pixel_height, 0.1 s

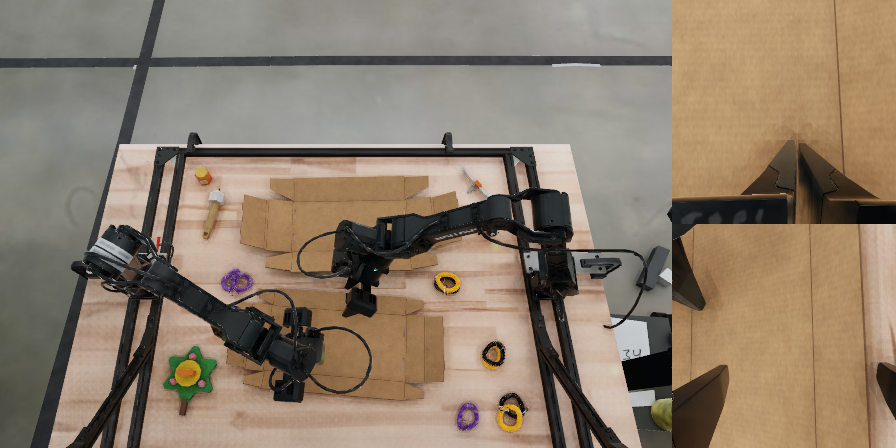R 15 994 262, -45 79 -42, 7 50 86, 80. L -67 1024 136, 47 88 -5, -8 -1 -100, 0. Camera 1047, -1 91 41, 100 1 0

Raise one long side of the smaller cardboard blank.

R348302040500500500500 L311360012500500500501
